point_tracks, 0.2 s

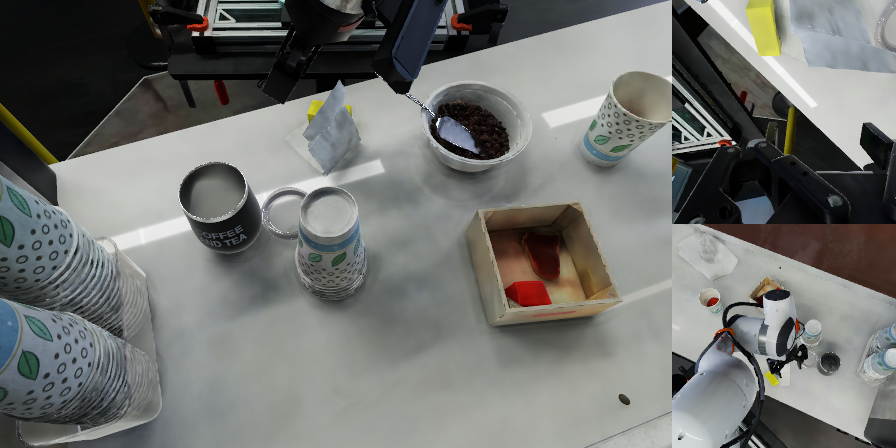R -57 -184 513, -37 17 91, -38 87 -32, 71. Camera 532, -2 -46 -89
0: (322.7, 5.9, 0.403)
1: (303.9, 41.9, 0.528)
2: (272.4, 99.6, 0.499)

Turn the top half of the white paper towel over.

0: (315.0, 20.1, 0.431)
1: (303.3, 72.8, 0.552)
2: (286.5, 105.5, 0.532)
